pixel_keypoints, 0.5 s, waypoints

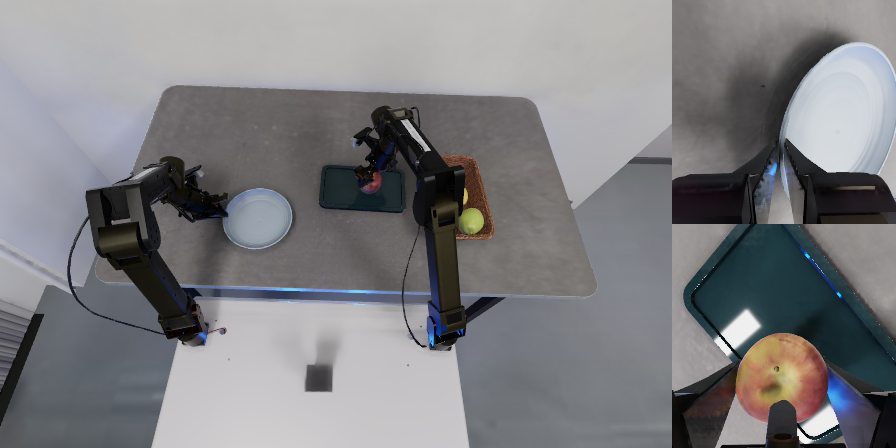R 97 -134 1050, -28 48 83, 68 -51 52, 69. L -324 -26 1014, 47 30 83, 88 -23 -41, 6. Camera 921, 2 -48 -88

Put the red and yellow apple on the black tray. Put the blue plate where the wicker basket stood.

R547400515521448512542426517 L357470512396489505385494513
